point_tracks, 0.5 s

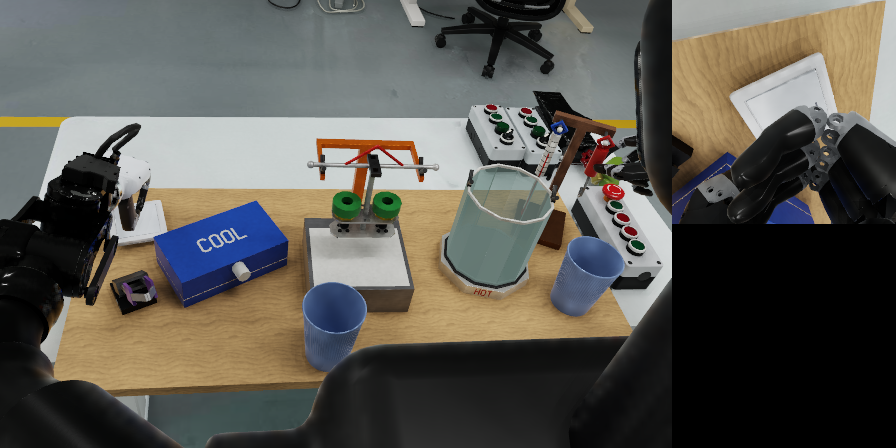R 402 -95 942, -88 -22 41, 46 -61 65, 16, tips -46 129 177, -52 172 196, -54 128 145, -73 134 134, -93 140 125. L -298 -19 928, 12 55 83, 7 -84 54, 0, tips 35 119 188, 36 156 198, 41 122 149, 63 127 142, 84 130 134. Camera 742, 10 -71 -70
0: (684.4, 177.1, 0.893)
1: (595.1, 168.7, 0.930)
2: (599.3, 155.9, 0.954)
3: (-0.046, 0.129, 0.177)
4: (-0.052, 0.172, 0.196)
5: (-0.054, 0.128, 0.145)
6: (-0.073, 0.134, 0.134)
7: (-0.093, 0.140, 0.125)
10: (105.6, 161.7, 0.828)
11: (141.2, 206.2, 0.933)
12: (138.0, 217.1, 0.922)
13: (0.035, 0.119, 0.188)
14: (0.036, 0.156, 0.198)
15: (0.041, 0.122, 0.149)
16: (0.063, 0.127, 0.142)
17: (0.084, 0.130, 0.134)

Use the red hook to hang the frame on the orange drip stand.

0: (682.7, 174.9, 0.897)
1: (592.5, 171.1, 0.927)
2: (599.4, 150.2, 0.966)
3: (-0.047, 0.125, 0.179)
4: (-0.051, 0.180, 0.196)
10: (105.6, 161.8, 0.828)
11: (141.2, 206.3, 0.933)
12: (137.9, 217.2, 0.923)
